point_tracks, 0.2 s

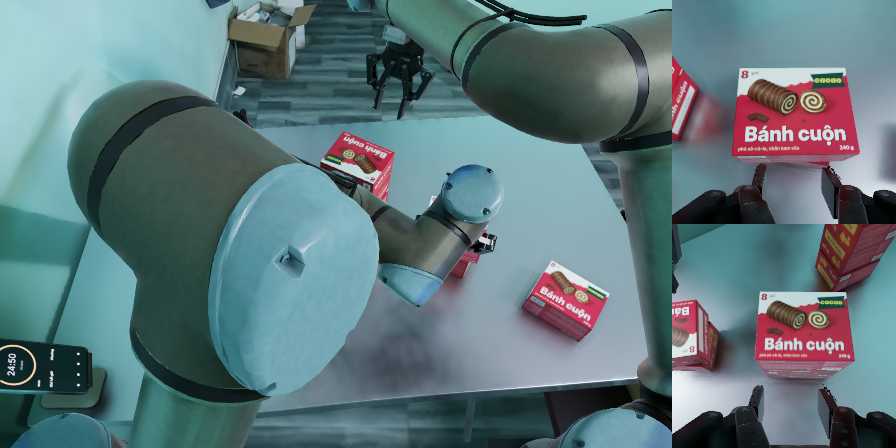R 108 -235 999, -20 85 49, -88 -38 29, 48. L 212 36 916, 14 24 96, 94 27 -20, 48. Camera 884, 0 -61 -79
0: (405.4, 47.7, 0.940)
1: (404.9, 113.4, 0.989)
2: (374.2, 103.1, 1.009)
10: (456.1, 228.6, 0.801)
11: (468.1, 248.4, 0.909)
12: (432.0, 238.3, 0.923)

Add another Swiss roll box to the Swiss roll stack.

0: (429.2, 70.3, 0.946)
1: (428.9, 134.3, 0.996)
2: (397.2, 124.5, 1.013)
10: (456.2, 228.6, 0.801)
11: (468.1, 248.3, 0.909)
12: (432.0, 238.3, 0.923)
